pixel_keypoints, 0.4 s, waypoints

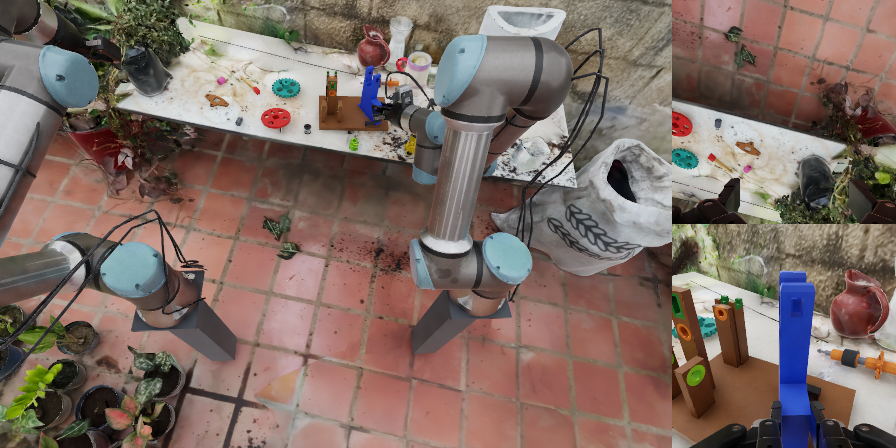R 137 -373 1211, -43 -42 80, 88 -38 28, 25. L -511 -340 813, -3 -1 100, -100 5 -3, 88. Camera 944, 2 -50 -87

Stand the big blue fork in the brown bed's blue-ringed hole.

R554341493537329501542326494
